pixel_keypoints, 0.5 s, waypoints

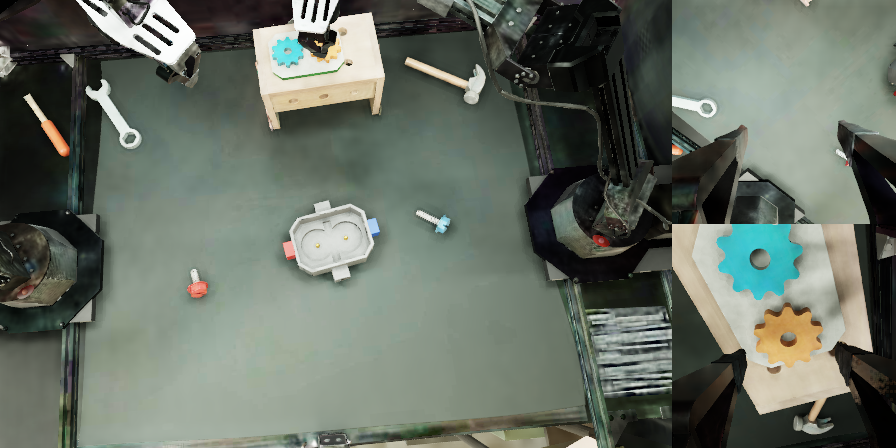R -20 -299 739, -1 25 97, 13 -96 25, 60. L -212 -203 598, 10 15 98, 79 59 -17, 61. Camera 810, -1 -26 -97

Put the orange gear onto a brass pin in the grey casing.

R488154536486267531493204530 L282169505357277506308233503
